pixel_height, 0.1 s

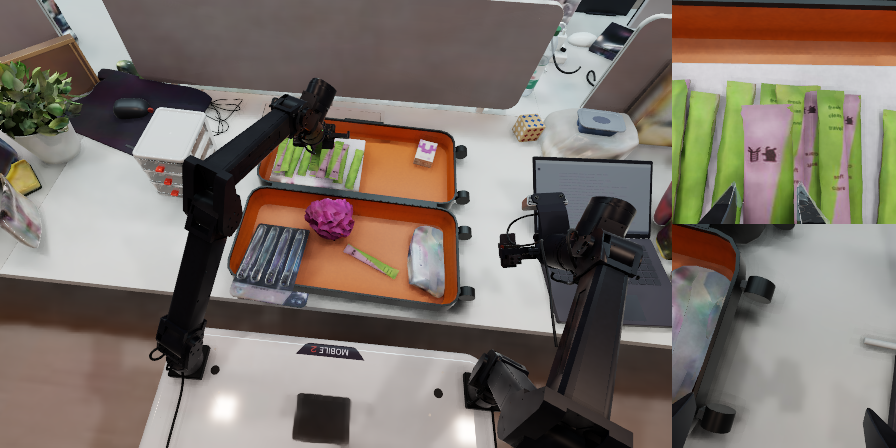R 387 655 354, -4 83 56, 100 0 7, 88. L -34 722 695, 10 83 55, 99 -4 -13, 25. Camera 842, 2 85 52, 100 -2 0

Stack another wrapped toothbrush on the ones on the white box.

R524245187500500500500 L314139090507509500475
